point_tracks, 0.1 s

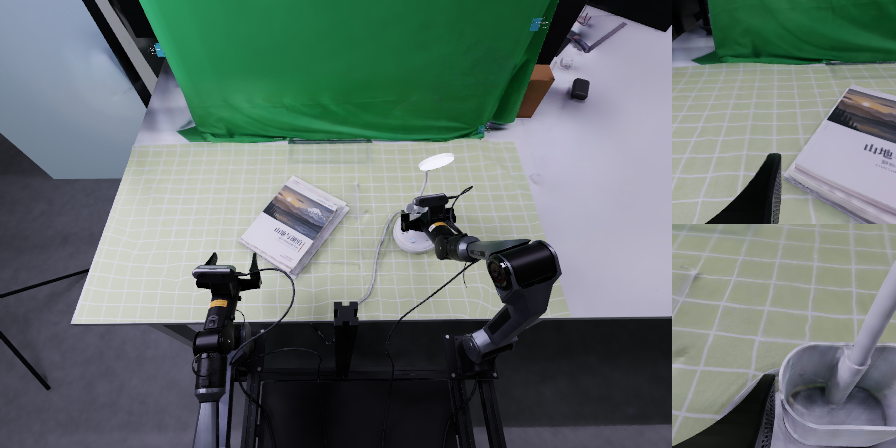R 249 -36 1061, -12 -41 90, 99 -13 7, 99. L -248 84 886, 0 -73 69, 100 1 1, 91. Camera 983, 0 -48 -88
0: (436.0, 229.1, 0.952)
1: (400.9, 214.5, 1.056)
2: (440.5, 209.2, 1.065)
10: (224.3, 301.1, 0.803)
11: (257.5, 258.6, 0.887)
12: (212.0, 258.1, 0.885)

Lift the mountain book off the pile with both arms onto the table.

0: (442.1, 237.9, 0.912)
1: (404.9, 222.3, 1.016)
2: (446.0, 216.4, 1.025)
10: (221.4, 292.0, 0.788)
11: (254.7, 254.8, 0.883)
12: (213.1, 252.4, 0.879)
